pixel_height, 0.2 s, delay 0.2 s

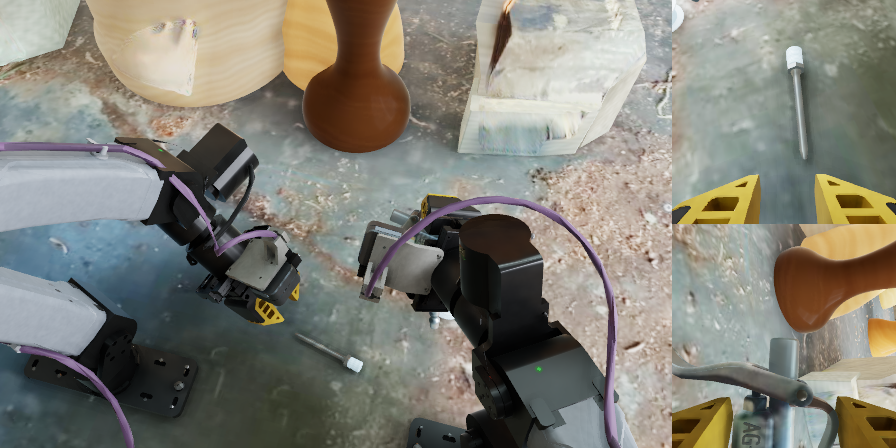R 98 578 325, -28 47 84, 24 -82 53, 48. L -65 662 268, 63 67 -38, -53 2 -85, 24. Camera 708, 0 87 50, 100 0 0

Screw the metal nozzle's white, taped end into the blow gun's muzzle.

R423208163515502505482 L282310048495500498499
